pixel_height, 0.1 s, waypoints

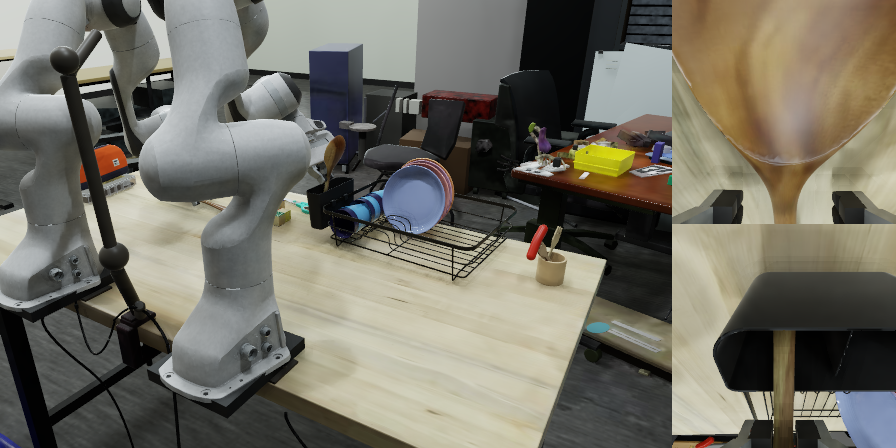R -31 430 1295, 55 73 -40, 59 0 81, 12. L -398 571 1530, 41 86 -30, 60 0 80, 48. Camera 593, 0 39 92, 100 1 0

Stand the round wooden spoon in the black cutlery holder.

R325177163500501500488 L203199022500500500499
